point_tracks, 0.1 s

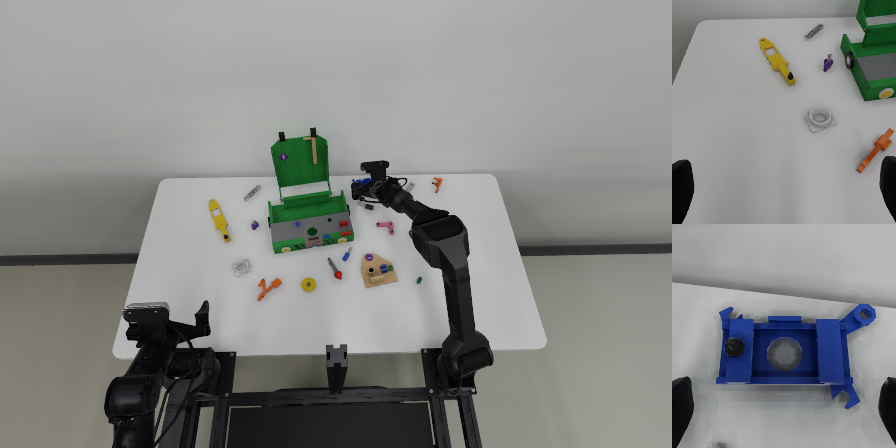R 119 -121 1158, -10 -16 98, 99 -12 8, 100. L -335 180 749, -7 -42 91, 100 -4 6, 100. Camera 991, 1 -50 -87
0: (380.2, 189.7, 1.040)
1: (354.1, 189.3, 1.153)
2: (389.7, 185.2, 1.163)
10: (157.5, 350.1, 0.641)
11: (207.9, 306.9, 0.753)
12: (150.5, 309.7, 0.746)

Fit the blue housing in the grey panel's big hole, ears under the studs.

0: (378.5, 188.7, 1.059)
1: (353.1, 188.5, 1.172)
2: (388.1, 184.3, 1.181)
